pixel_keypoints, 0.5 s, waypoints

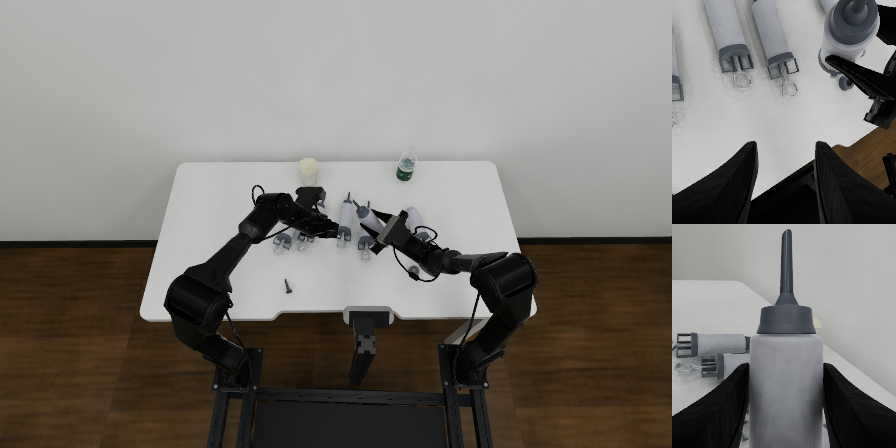R 96 -10 1032, -70 -49 51, 64 -75 16, 43. L -22 20 966, 52 28 81, 82 9 -56, 37. Camera 1079, 0 -50 -87

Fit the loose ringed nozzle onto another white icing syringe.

R571498519542486557555476559 L448513559476540564454546546
